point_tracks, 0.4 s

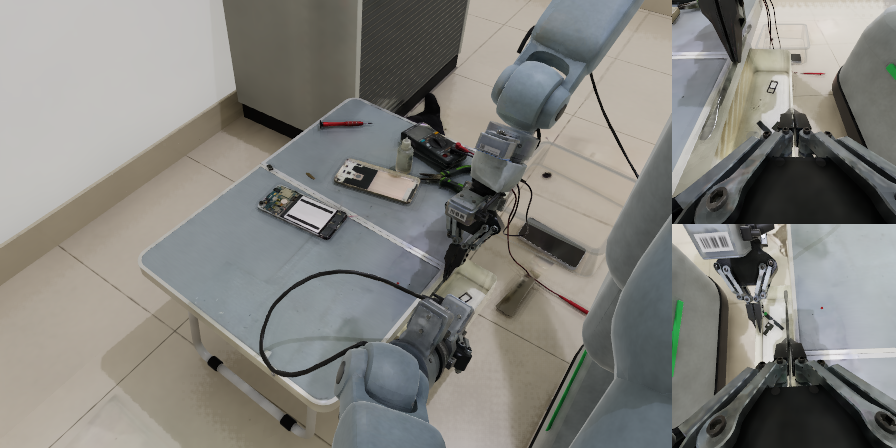R 177 80 870, -33 88 33, -78 -45 43, 4. L 199 167 867, 50 -5 86, 78 46 -43, 2. Camera 703, 0 -68 -73
0: (479.2, 206.7, 0.830)
1: (454.2, 277.9, 0.865)
2: (441.1, 270.5, 0.875)
10: (435.6, 348.1, 0.763)
11: (468.0, 333.5, 0.862)
12: (455.6, 325.9, 0.872)

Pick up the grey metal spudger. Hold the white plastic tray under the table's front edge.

0: (478.0, 196.1, 0.817)
1: (451.5, 268.2, 0.853)
2: (440.4, 262.0, 0.861)
10: (435.8, 347.9, 0.763)
11: (467.7, 333.1, 0.862)
12: (456.3, 326.1, 0.871)
